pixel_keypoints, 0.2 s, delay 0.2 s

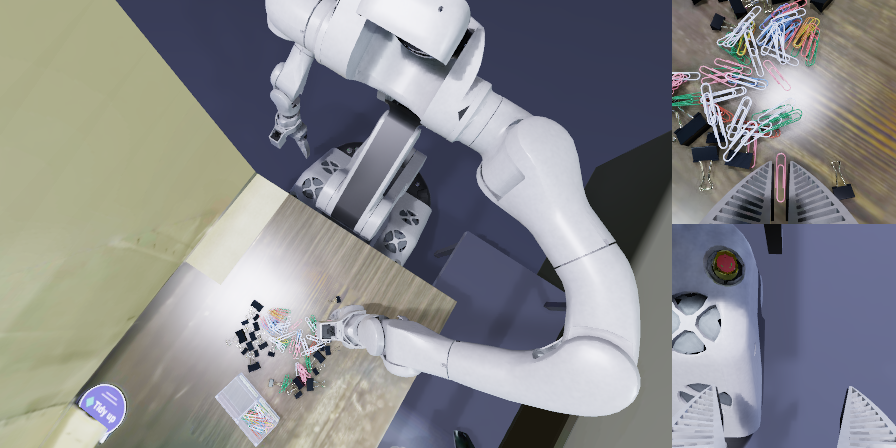R -163 -298 1357, -5 26 96, -84 -54 10, 119. L -6 277 993, -31 18 93, -5 -98 18, 13. Base. Camera 1047, 0 -18 -98

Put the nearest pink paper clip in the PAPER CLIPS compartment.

R456361500473399500443371500 L513651504498634504498657503 B500500501
